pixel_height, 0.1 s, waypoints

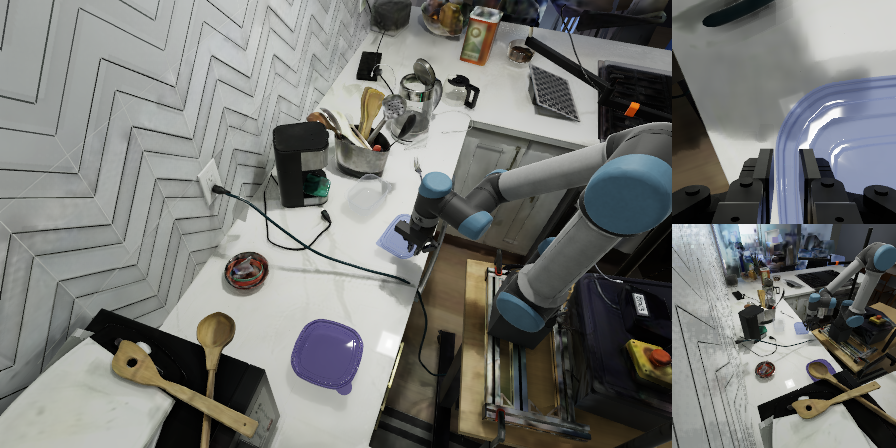R 245 1031 739, -3 100 3, -76 -4 65, 13. Camera 1093, 1 78 63, 100 -1 0

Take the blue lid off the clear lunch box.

R413255031500500500487
